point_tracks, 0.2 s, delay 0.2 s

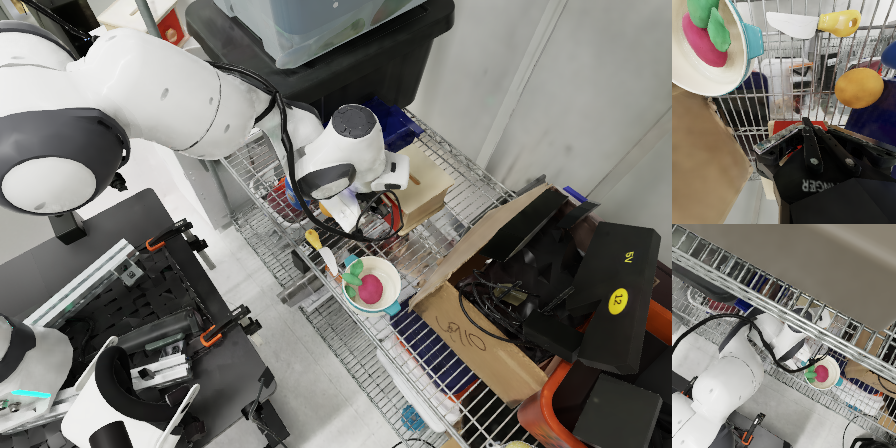R 82 -35 938, 16 38 91, -60 -70 39, 0. Camera 855, 0 -51 -86
0: (366.4, 185.7, 0.829)
1: (373.5, 212.2, 0.934)
2: (368.1, 206.5, 0.942)

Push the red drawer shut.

0: (370.9, 185.0, 0.839)
1: (378.4, 212.4, 0.943)
2: (373.1, 206.7, 0.951)
